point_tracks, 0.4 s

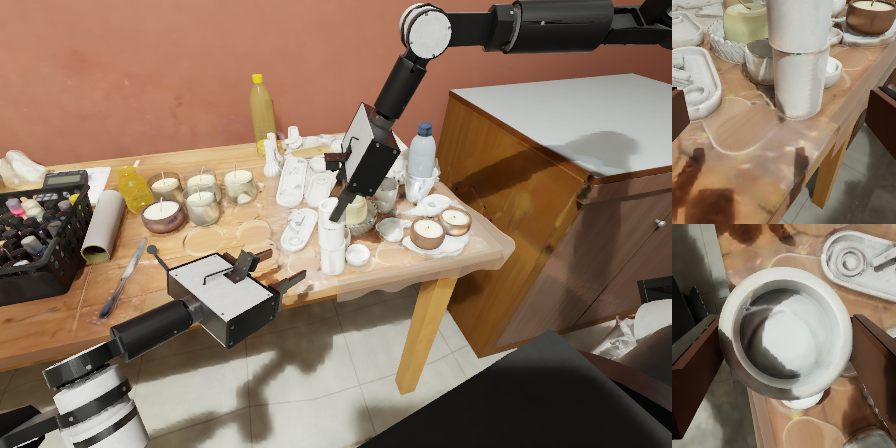R -2 -34 574, -41 71 57, -5 -64 76, 50. L -93 72 555, 58 -25 78, 79 39 -47, 74. Base. Head -27 40. Camera 505, 0 -76 -64
0: (366.1, 148.6, 0.505)
1: (335.9, 217.3, 0.547)
2: (334.1, 193.9, 0.601)
10: (223.3, 294.1, 0.462)
11: (302.5, 278.2, 0.533)
12: (263.8, 253.6, 0.577)
base: (0.000, 0.000, 0.000)
head: (-0.470, 0.698)

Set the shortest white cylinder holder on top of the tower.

0: (366.3, 149.3, 0.506)
1: (335.7, 211.1, 0.562)
2: (334.9, 200.4, 0.587)
10: (223.3, 294.1, 0.462)
11: (302.3, 278.1, 0.533)
12: (264.0, 253.7, 0.577)
head: (-0.468, 0.697)
